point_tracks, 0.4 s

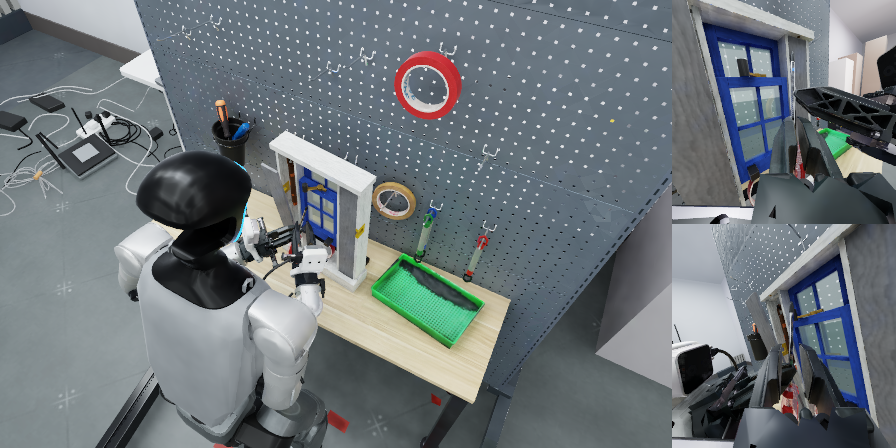R -74 5 977, -10 -95 28, 94 0 33, 19. L -87 13 1002, 92 -40 -3, 32 78 -54, 5. Camera 1014, 0 -64 -77
0: (306.5, 280.8, 0.943)
1: (293.2, 226.3, 0.970)
2: (310.5, 226.2, 0.983)
10: (248.0, 251.1, 1.006)
11: (298.5, 234.4, 0.995)
12: (295.4, 225.4, 1.009)

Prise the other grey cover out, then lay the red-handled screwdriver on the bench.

0: (306.2, 276.6, 0.946)
1: (293.3, 222.6, 0.975)
2: (309.0, 222.4, 0.986)
10: (248.0, 251.1, 1.006)
11: (298.2, 233.3, 0.997)
12: (295.7, 226.2, 1.008)
